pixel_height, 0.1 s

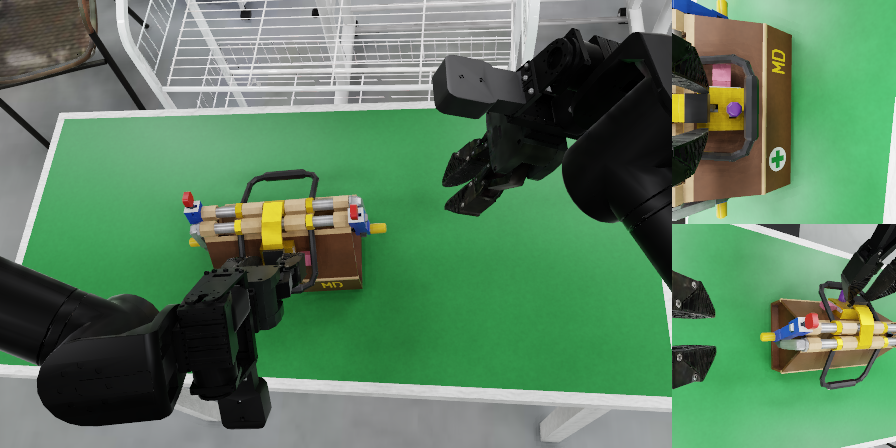R 30 693 350, -52 86 -1, 0 0 100, 23. L -205 739 297, -1 79 62, -100 -1 0, 35. Camera 915, -15 90 41, 99 16 0

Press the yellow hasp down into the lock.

R453193222500500500501 L273259176500500500507
